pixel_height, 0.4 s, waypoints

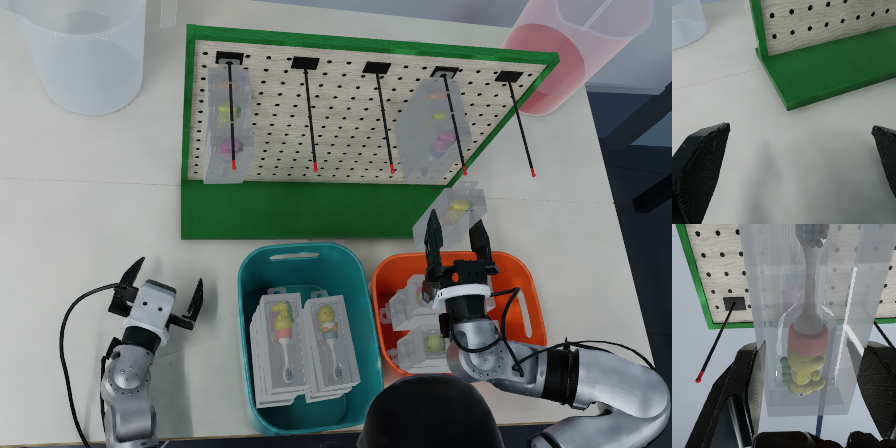R 315 698 343, -9 -8 99, -100 0 -9, 48. L -30 922 317, 24 25 94, 96 9 -26, 82. Camera 978, 21 89 41, 97 -23 0

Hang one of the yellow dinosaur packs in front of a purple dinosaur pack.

R452205283501500500459 L170275056
